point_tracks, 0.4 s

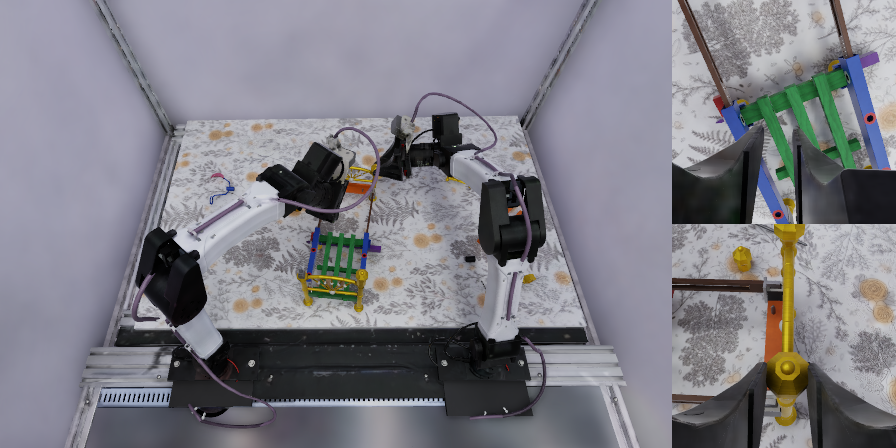R 108 -148 1021, -96 2 28, 14 -85 51, 25. L -9 -28 927, 37 1 93, 86 37 -35, 19. Camera 949, -2 -51 -86
0: (424.7, 164.4, 0.987)
1: (376.9, 173.9, 1.009)
2: (378.3, 160.5, 1.032)
10: (310.3, 209.6, 0.815)
11: (339.4, 215.1, 0.920)
12: (325.1, 209.1, 0.933)

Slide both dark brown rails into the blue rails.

0: (422.6, 164.2, 0.986)
1: (375.2, 169.8, 1.014)
2: (375.8, 163.8, 1.024)
10: (310.2, 209.6, 0.815)
11: (339.5, 215.2, 0.919)
12: (325.0, 209.0, 0.934)
